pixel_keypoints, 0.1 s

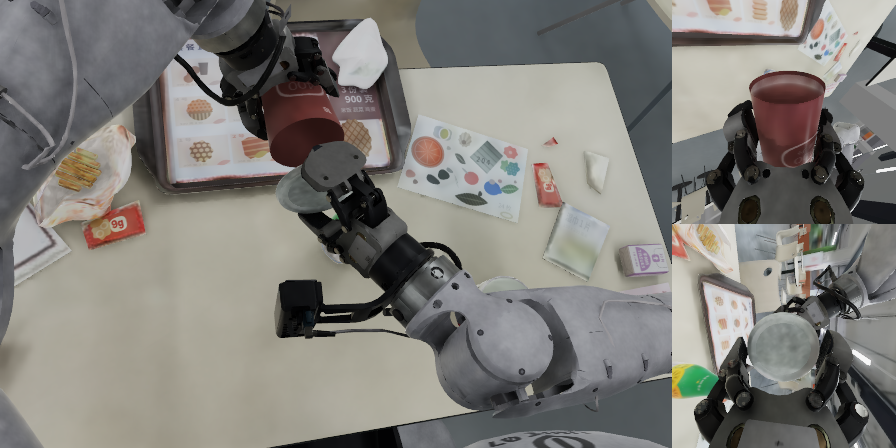R -28 -44 577, -70 -65 28, 16 -52 -84, 98. L -43 -136 643, 35 33 88, 90 -39 -21, 79. Camera 838, 18 -29 -94

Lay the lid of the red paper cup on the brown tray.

R560563494471476466479411526 L412227500485307507440339493
